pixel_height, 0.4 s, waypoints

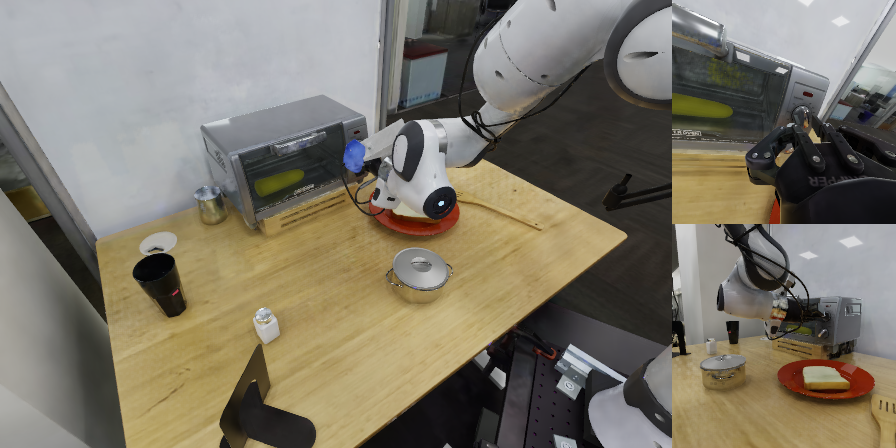R 75 442 821, -35 17 92, 86 -34 39, 28. Camera 615, 0 65 76, 100 0 0

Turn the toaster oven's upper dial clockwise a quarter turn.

R364147179499500506472
